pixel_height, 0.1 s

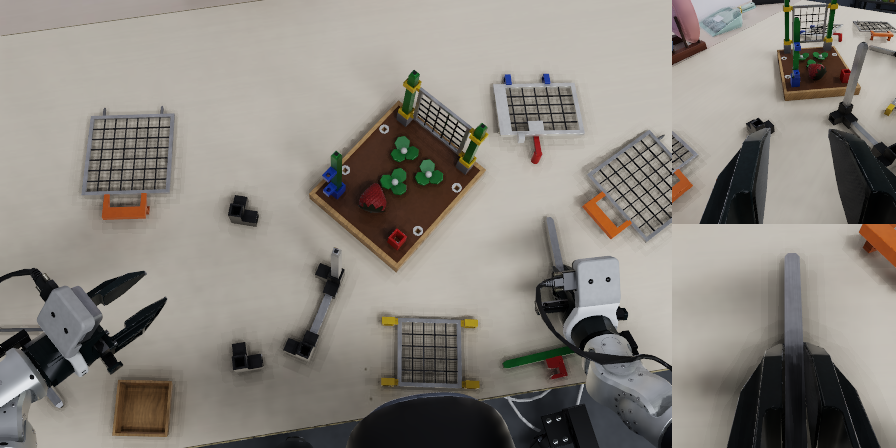R 291 927 214, -10 58 81, 99 1 12, 9. L -200 764 156, 71 28 64, 67 0 -74, 33. Camera 938, 0 96 29, 100 0 0

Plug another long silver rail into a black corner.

R564270021500500499491 L147291175500500500501
